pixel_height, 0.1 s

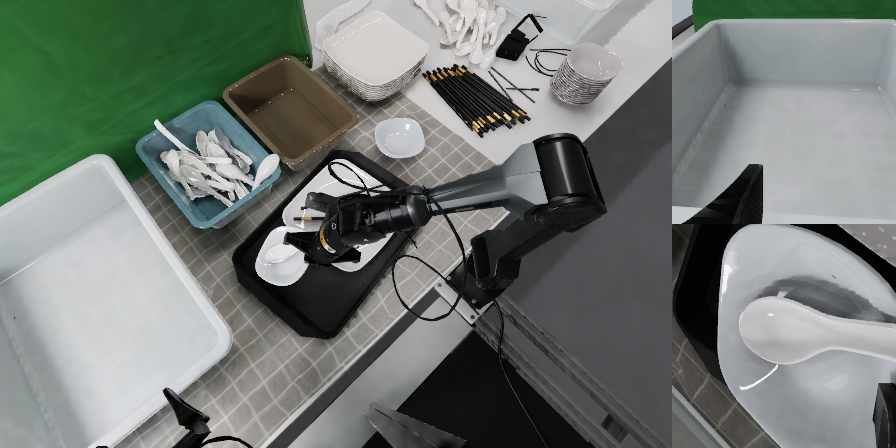R -50 672 233, -37 93 6, 92 38 -13, 3. L -283 581 -51, -68 18 71, 73 2 68, 100. Camera 774, 0 91 41, 100 0 0

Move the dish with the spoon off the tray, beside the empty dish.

R309256114500500502497
